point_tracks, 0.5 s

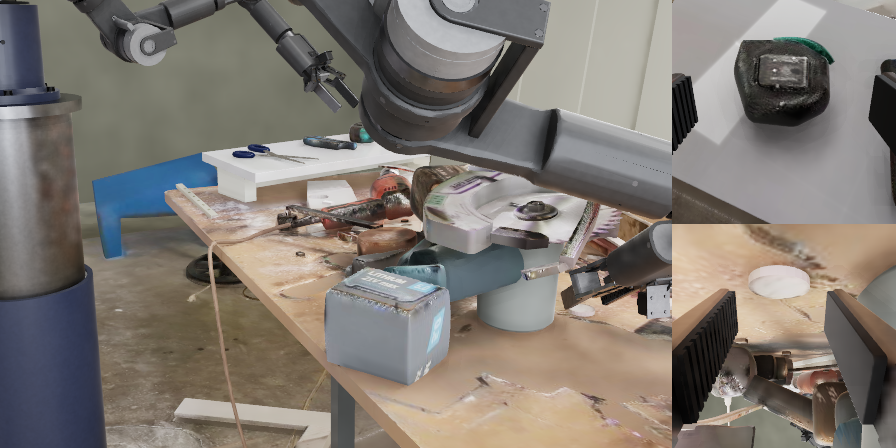R 298 85 915, -22 36 91, -96 6 -26, 42. L 24 -250 1660, 65 75 -15, -48 25 -84, 74. Camera 348, 0 -96 -26
0: (648.7, 263.8, 0.806)
1: (612.2, 293.8, 0.923)
2: (565.6, 298.5, 0.907)
10: (311.3, 66.6, 1.678)
11: (336.9, 109.8, 1.621)
12: (357.5, 104.3, 1.700)

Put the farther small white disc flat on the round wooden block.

0: (646.6, 264.5, 0.810)
1: (611.9, 293.7, 0.927)
2: (564.2, 298.7, 0.911)
10: (310.8, 67.9, 1.678)
11: (336.4, 111.1, 1.620)
12: (357.1, 105.6, 1.700)
